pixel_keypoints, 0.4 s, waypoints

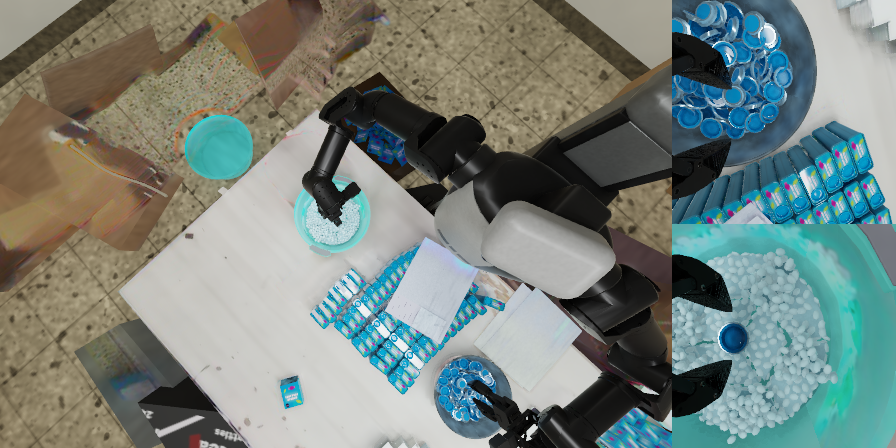R -22 -34 1161, -1 14 99, 63 77 -10, 58. L 492 608 960, -34 7 94, -34 -94 -5, 59. Camera 1190, 0 -14 -99

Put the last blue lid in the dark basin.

R496482508492482506500496508 L665779500631733500638766500
